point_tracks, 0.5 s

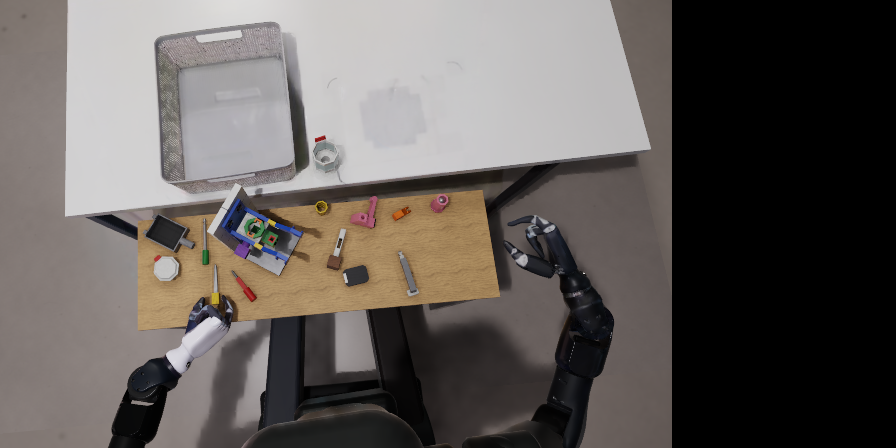R 318 19 892, -94 -20 -27, 24 -96 -13, 28, tips -55 89 160, -59 137 172, -48 91 112, -66 101 104, -85 106 97. L -278 172 1097, -10 -82 56, 99 -10 4, 36, tips -5 91 163, -6 152 170, 13 109 112, 26 107 111, 47 108 113. Camera 1061, -1 -22 -97
0: (562.1, 246.7, 0.924)
1: (505.1, 246.8, 0.895)
2: (512.7, 221.8, 0.889)
3: (-0.055, 0.089, 0.160)
4: (-0.059, 0.137, 0.172)
5: (-0.048, 0.091, 0.112)
6: (-0.066, 0.101, 0.104)
7: (-0.085, 0.106, 0.097)
10: (211.0, 351.5, 1.029)
11: (225.6, 298.8, 1.098)
12: (200.8, 301.4, 1.096)
13: (-0.005, 0.091, 0.163)
14: (-0.006, 0.152, 0.170)
15: (0.013, 0.109, 0.112)
16: (0.026, 0.107, 0.111)
17: (0.047, 0.108, 0.113)

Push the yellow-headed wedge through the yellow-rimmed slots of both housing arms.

0: (562.1, 246.7, 0.924)
1: (504.7, 248.2, 0.895)
2: (513.2, 220.4, 0.888)
3: (-0.054, 0.090, 0.160)
4: (-0.059, 0.136, 0.172)
10: (213.2, 351.2, 1.046)
11: (227.1, 299.2, 1.113)
12: (203.7, 301.6, 1.111)
